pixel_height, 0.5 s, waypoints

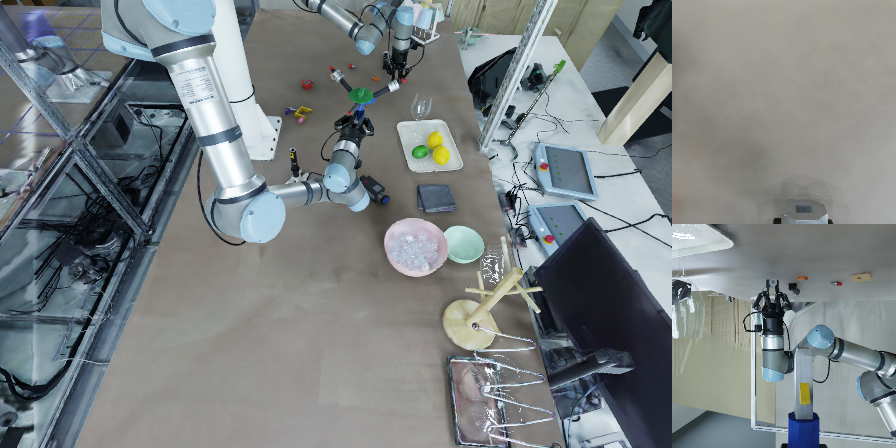R 78 740 981, 26 -2 97, -97 0 26, 20. L 289 976 1538, 1 100 -1, 81 -1 -58, 29. Camera 1009, 0 82 58, 100 0 0

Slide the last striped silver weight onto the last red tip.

R359114269500500500480 L395060198494495503471
